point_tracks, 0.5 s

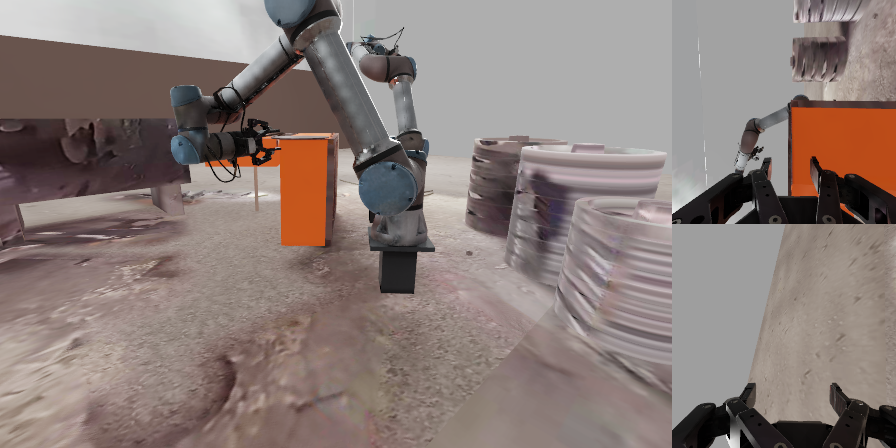R 426 -952 2077, 77 37 51, -30 93 -23, 88. L -194 -272 1070, 67 -27 69, 3 94 33, 50. Camera 453, 0 -95 -30
0: (390.6, 60.7, 2.015)
1: (405.8, 65.7, 2.089)
2: (401.5, 79.8, 2.065)
10: (244.3, 143.7, 0.987)
11: (277.2, 151.1, 1.081)
12: (275.3, 128.8, 1.058)

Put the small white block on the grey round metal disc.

0: (379.2, 89.4, 2.095)
1: (389.2, 99.8, 2.195)
2: (387.4, 109.1, 2.131)
10: (244.3, 143.5, 0.986)
11: (277.2, 151.0, 1.081)
12: (275.3, 128.7, 1.058)
